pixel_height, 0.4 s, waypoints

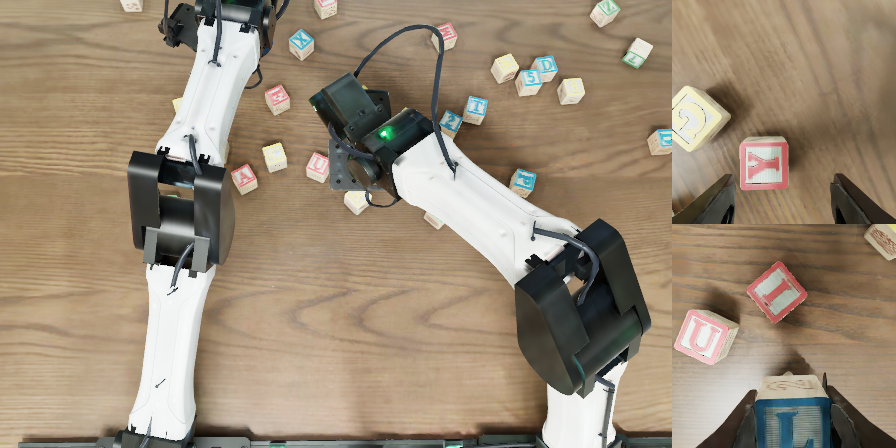R 60 815 363, -4 93 35, 100 2 4, 30. L -154 827 518, -36 89 27, 48 -7 87, 45. Camera 900, 3 95 32, 100 -3 0

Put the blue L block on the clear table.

R345201102506503506485 L215076071498501501501
